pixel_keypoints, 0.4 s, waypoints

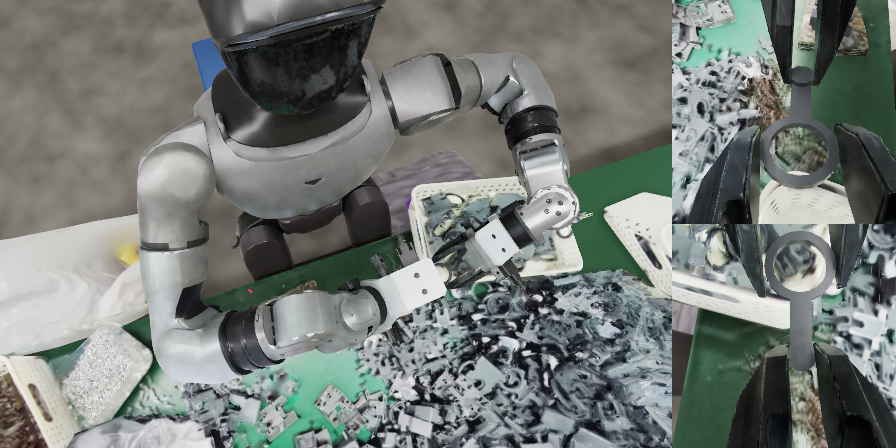R 110 91 540, 62 -9 78, 41 88 -23, 11. L 150 74 545, -74 54 41, -49 -84 23, 32. Camera 668, 0 -27 -96

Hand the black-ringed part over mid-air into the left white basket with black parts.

R530627498568565503587622490 L679510501599566494606584507
